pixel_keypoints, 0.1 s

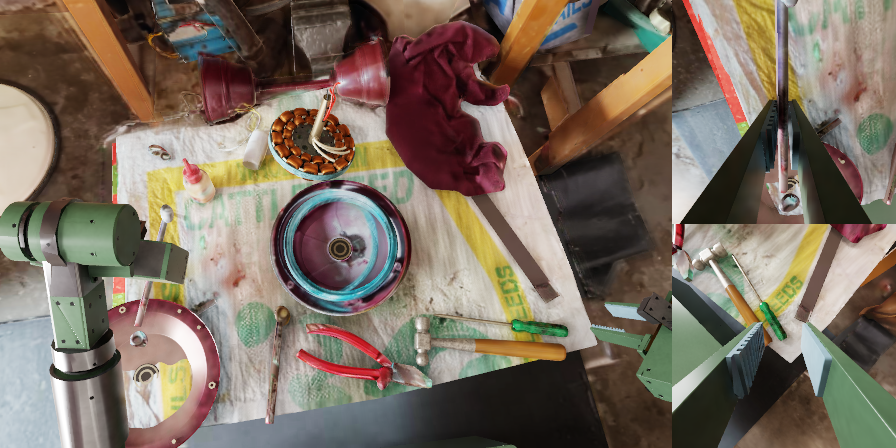R 362 129 622, -37 5 93, 62 -73 29, 33. L -268 64 682, -1 20 98, 99 11 -1, 10. Camera 743, 4 -34 -94

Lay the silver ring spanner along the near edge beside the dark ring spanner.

R867668502764672501784620503 L286559497328576498314573498
